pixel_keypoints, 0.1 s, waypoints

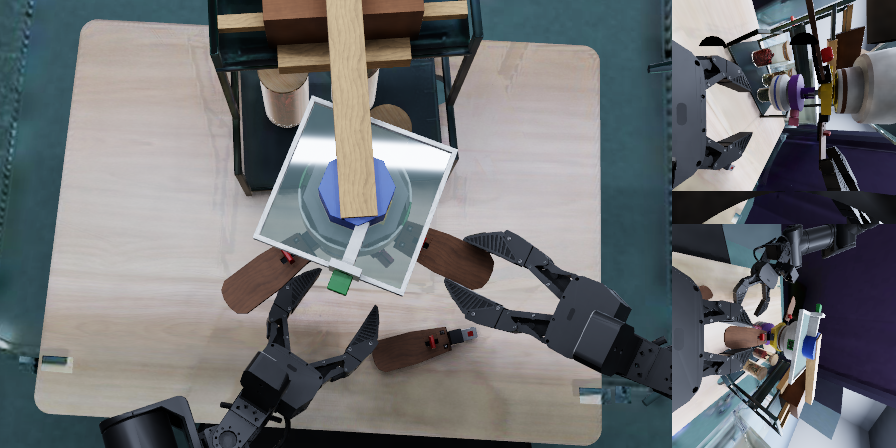R 143 45 921, -76 -37 54, 42 -91 -3, 45. L 13 86 1071, 52 -71 48, 83 55 -9, 80. Camera 1206, 0 -20 -98

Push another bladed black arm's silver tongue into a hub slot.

R727630501620592500639529500 L459708501541630500480568500
